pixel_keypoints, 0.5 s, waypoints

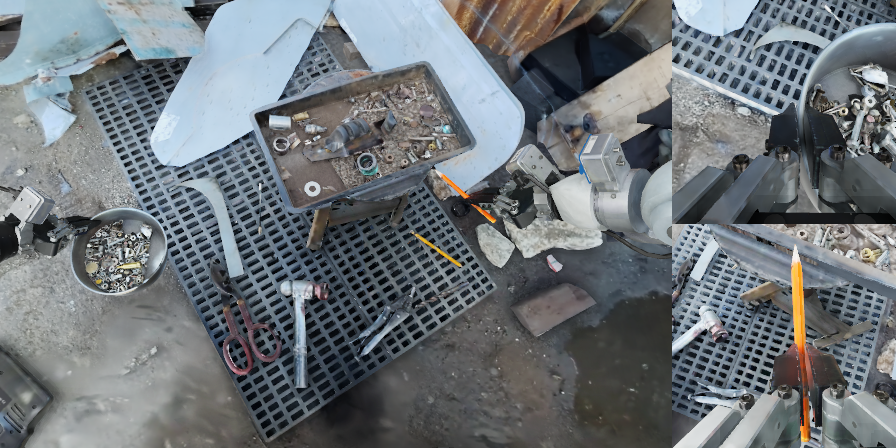R 215 -40 733, -57 -5 82, 59 -73 36, 6. L -423 -4 810, 42 -19 89, 81 52 -27, 5. Camera 1006, 13 -34 -93

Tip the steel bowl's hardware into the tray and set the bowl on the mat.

R704463500631469502637456499 L215414437292417443285407443
